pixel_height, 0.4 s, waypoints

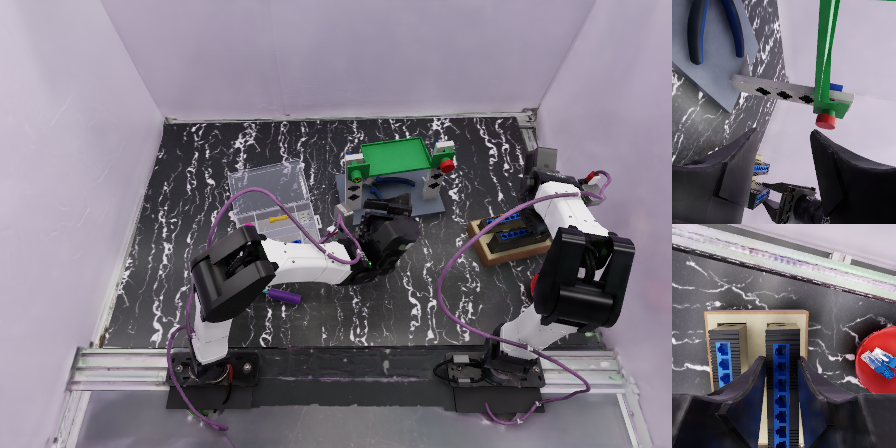R 460 847 485, 60 78 15, 24 0 -97, 27. L 130 779 510, 14 30 94, 8 -95 29, 46. Camera 939, -2 86 51, 100 2 0

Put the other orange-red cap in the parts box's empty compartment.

R540228092501501500486 L429190194521496493501
